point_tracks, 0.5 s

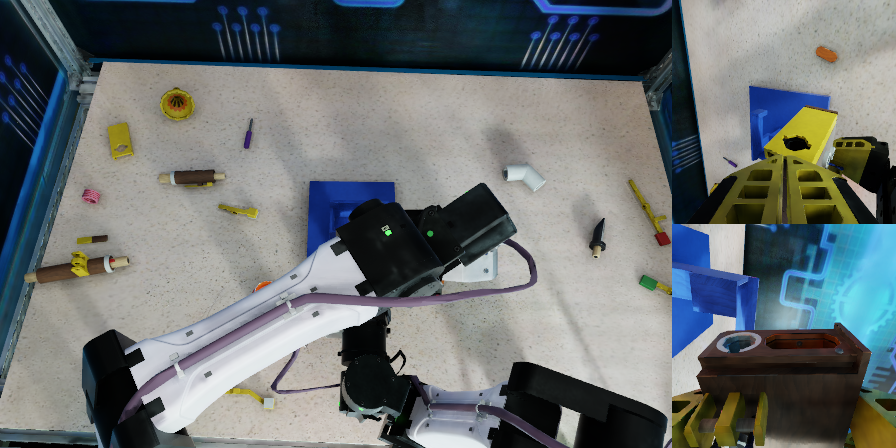R 41 60 717, 4 -90 43, -19 -43 -88, 76. L 93 29 661, 13 -7 99, 3 100 7, 0. Camera 826, 1 -43 -90
0: (364.3, 355.0, 0.666)
1: (370.3, 278.8, 0.759)
2: (360.8, 254.0, 0.675)
10: (410.1, 259.9, 0.543)
11: (409.6, 254.7, 0.662)
12: (409.2, 239.0, 0.661)

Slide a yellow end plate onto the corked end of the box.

0: (363.2, 353.5, 0.658)
1: (366.3, 271.0, 0.733)
2: (361.9, 257.1, 0.683)
10: (407.6, 268.5, 0.556)
11: (408.2, 265.8, 0.675)
12: (407.8, 250.4, 0.675)
